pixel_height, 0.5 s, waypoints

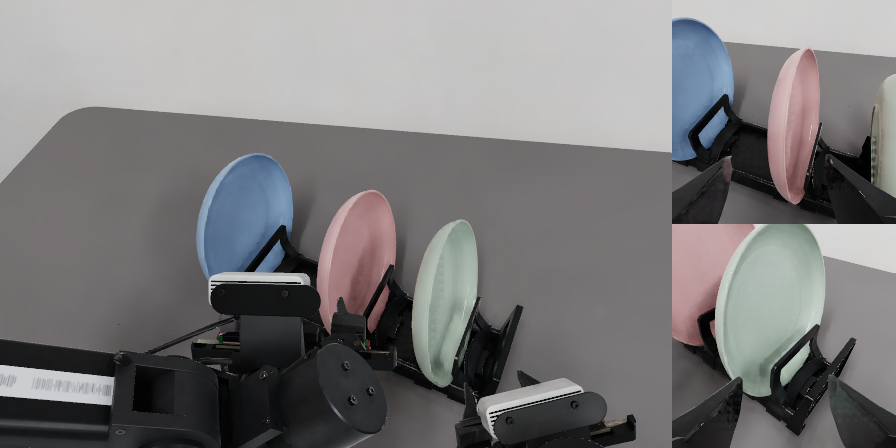R 155 482 252, -12 38 92, 98 -12 18, 51. L -26 430 311, 15 38 91, 99 -10 -12, 54. Camera 632, 0 71 70, 100 0 0

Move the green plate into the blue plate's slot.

L308304210499500499501
